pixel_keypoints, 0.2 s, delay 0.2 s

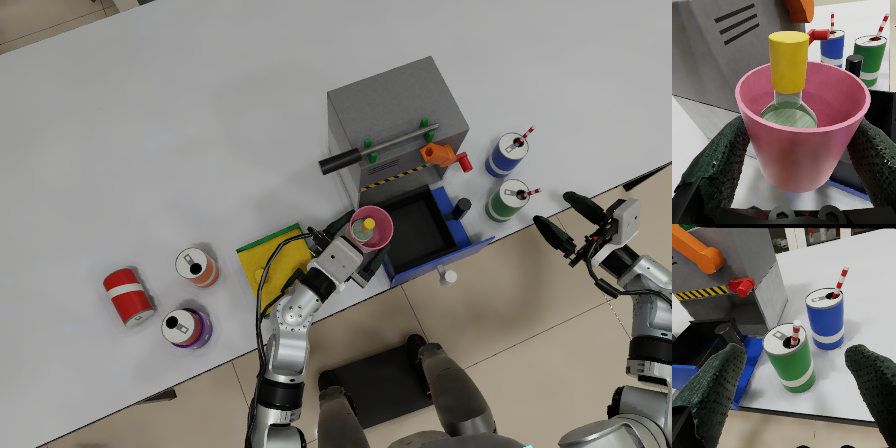R 353 -24 790, -63 -65 42, 77 -47 43, 73. L 48 13 774, 60 -67 44, 75 66 -2, 62. Camera 869, 0 -29 -96

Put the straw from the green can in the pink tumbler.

R779548506705485516723463494 L484595500540525501521500500
